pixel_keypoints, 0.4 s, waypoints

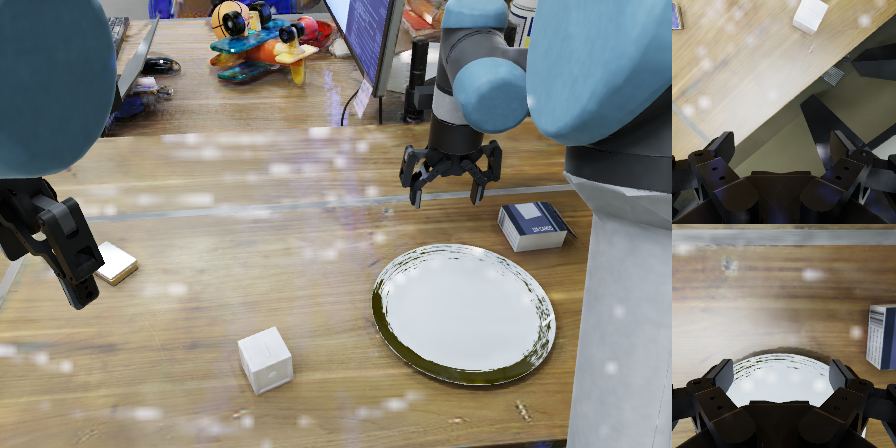R 169 -36 849, 1 76 65, 99 -7 7, 85. L -235 39 451, -1 76 65, 82 38 -43, 85. Camera 631, 0 -75 -66

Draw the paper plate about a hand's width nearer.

done
